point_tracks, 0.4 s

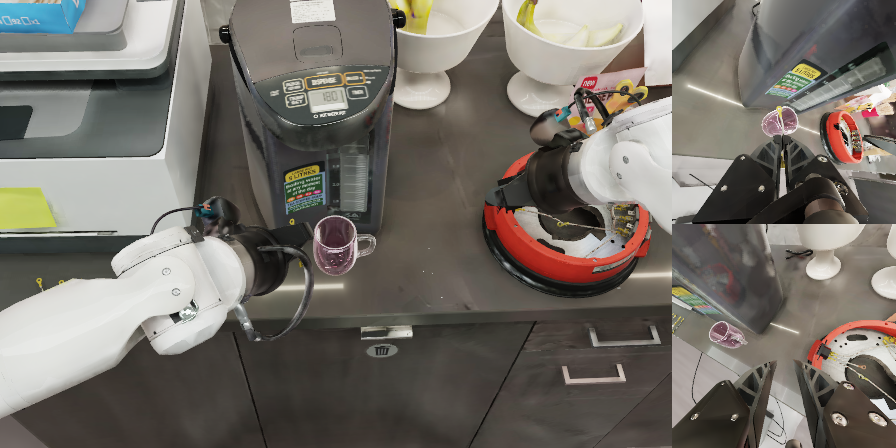R 212 -35 889, -41 13 90, 87 -26 43, 18. L -52 32 858, 41 -13 90, 78 -47 -42, 1. Camera 869, 0 -57 -82
0: (563.2, 180.8, 0.780)
1: (487.0, 201.2, 0.881)
2: (508.9, 194.2, 0.897)
10: (245.0, 267.4, 0.750)
11: (301.7, 245.4, 0.854)
12: (288.9, 253.0, 0.863)

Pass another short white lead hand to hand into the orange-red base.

0: (544.5, 191.2, 0.757)
1: (460.1, 208.9, 0.849)
2: (486.2, 206.8, 0.871)
10: (296.0, 271.8, 0.747)
11: (352.7, 243.4, 0.845)
12: (341.5, 251.3, 0.855)
